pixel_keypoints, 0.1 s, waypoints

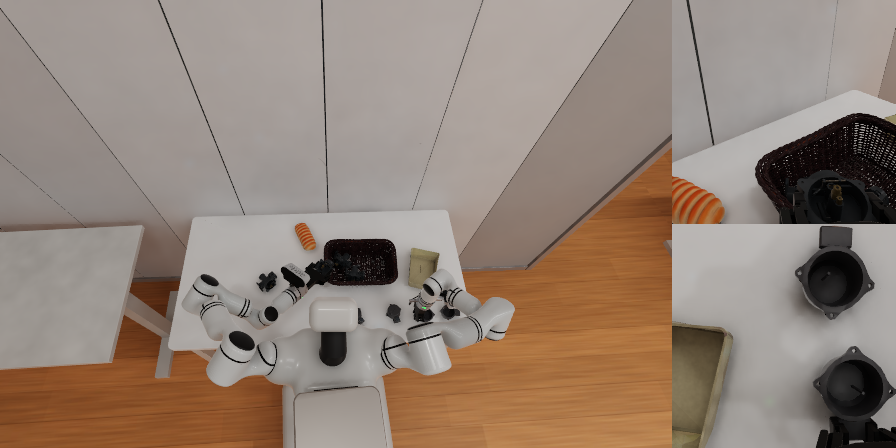R 316 357 1431, -1 52 86, 1 86 -52, 20. L -49 171 1383, 52 -37 77, 80 51 -31, 54. Camera 1444, 0 -51 -86

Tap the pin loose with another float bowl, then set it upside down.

R586619500578631495582636505 L469590500491571505484563496
